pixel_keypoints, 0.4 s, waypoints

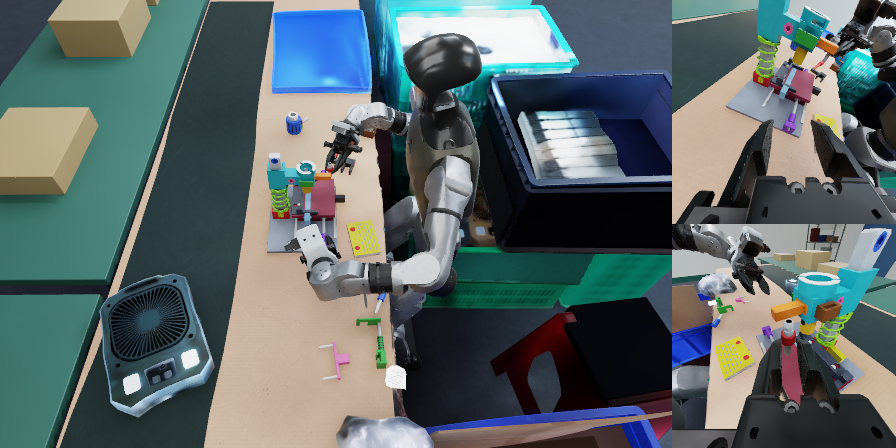R -12 -141 1139, -43 84 -33, -89 -35 28, 14. L -43 37 1022, -15 -44 88, 92 -40 -4, 41. Camera 948, 0 -61 -79

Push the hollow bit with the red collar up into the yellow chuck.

R510373518494428520487425516 L485558506490505500469521505
